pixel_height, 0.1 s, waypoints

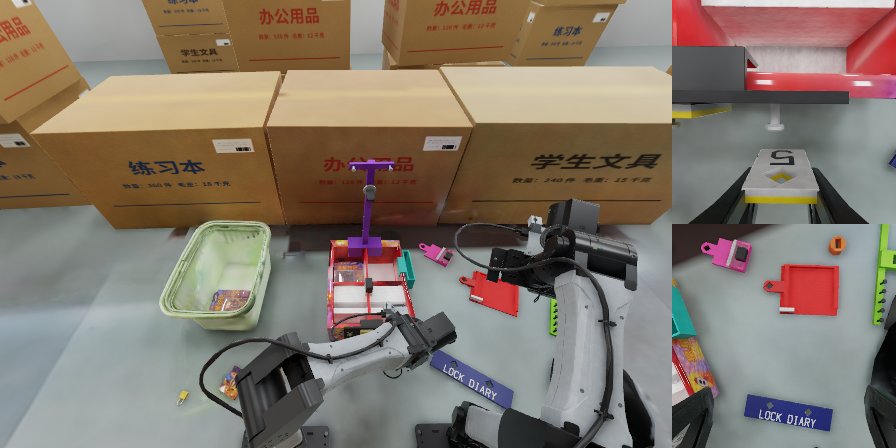R 374 527 327, 17 89 42, 93 0 -37, 96. L 126 736 255, 0 94 35, 100 0 1, 33. Camera 822, -2 73 68, 100 2 0

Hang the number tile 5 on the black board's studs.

R516278295499499501501 L390349086500500502489
